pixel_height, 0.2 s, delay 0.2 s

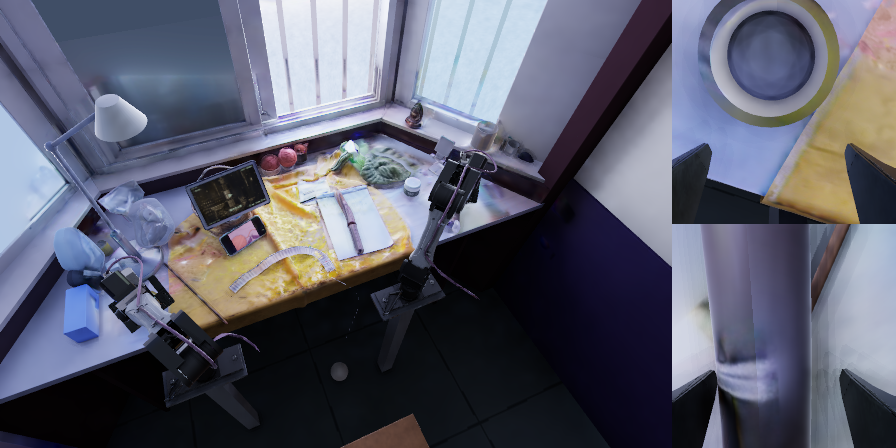R 462 1080 942, 14 82 56, 97 -1 -24, 77. L -553 1040 458, -36 83 43, 73 -4 69, 86. Camera 1101, 0 80 60, 100 0 0

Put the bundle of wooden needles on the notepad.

R454198021500499500501 L170300084511495515481
